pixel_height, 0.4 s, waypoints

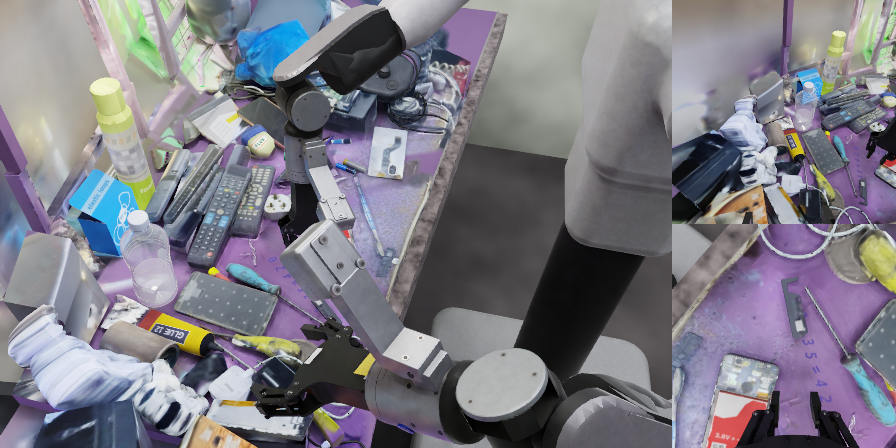R -52 769 646, -1 97 -24, -94 -9 -34, 29. L -49 528 302, -64 59 49, 60 -1 80, 70. Camera 818, 0 74 68, 100 1 0

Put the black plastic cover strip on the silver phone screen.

R317288036492495491501
